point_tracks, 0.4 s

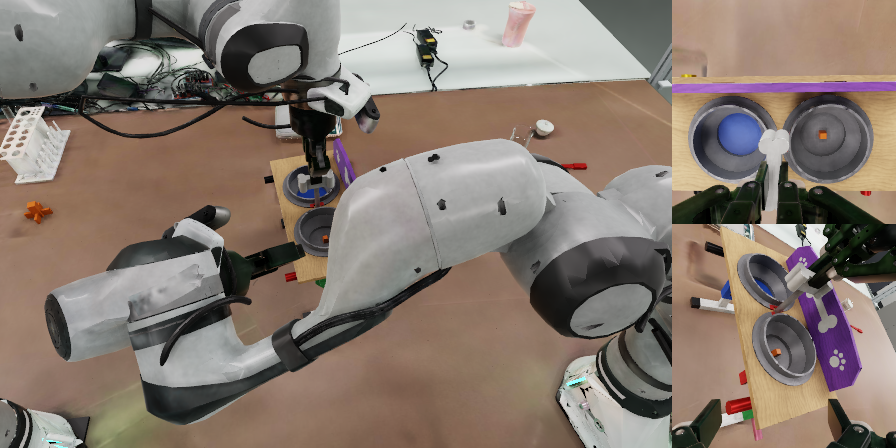R -89 59 716, 52 -14 84, 77 -36 -53, 88. L -38 -90 789, -1 62 78, 25 76 -60, 12. Camera 857, 0 -62 -79
0: (229.9, 276.3, 0.615)
1: (260.6, 268.9, 0.745)
2: (306.1, 248.6, 0.688)
10: (313.2, 121.6, 0.695)
11: (317.2, 180.7, 0.779)
12: (313.4, 168.8, 0.799)

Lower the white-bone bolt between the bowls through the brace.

0: (229.9, 276.2, 0.615)
1: (260.5, 268.8, 0.745)
2: (306.1, 248.5, 0.688)
10: (315.4, 123.0, 0.700)
11: (318.7, 179.6, 0.787)
12: (316.2, 171.9, 0.800)
